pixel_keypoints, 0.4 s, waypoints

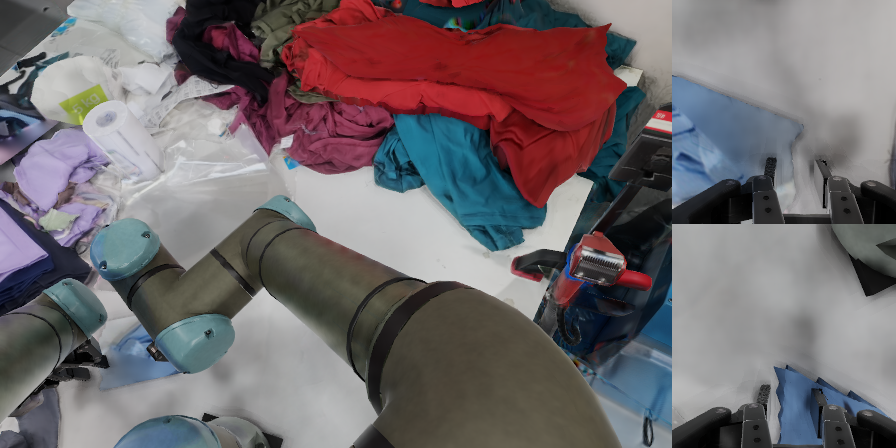R -229 205 781, 5 58 81, -69 61 -39, 35. L -423 249 789, 27 40 87, -83 56 0, 34. Camera 756, -15 -48 -86

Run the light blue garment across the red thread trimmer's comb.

R345633499378662498356693501 L199697501246725501270701501
